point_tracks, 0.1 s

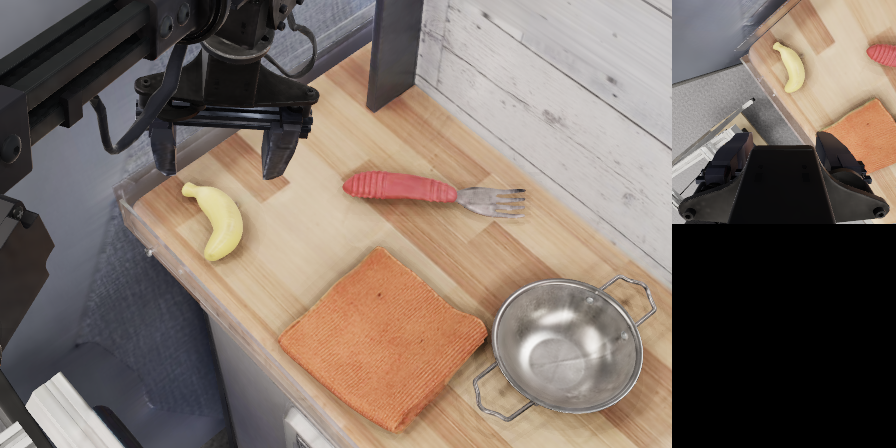R -69 -43 582, -18 58 79, 98 3 20, 52. Camera 605, 0 -55 -84
0: (241.9, -2.0, 0.487)
1: (159.4, 149.2, 0.575)
2: (279.9, 154.9, 0.590)

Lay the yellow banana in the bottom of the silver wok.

0: (244.2, -9.8, 0.520)
1: (158.0, 140.7, 0.601)
2: (271.2, 139.4, 0.623)
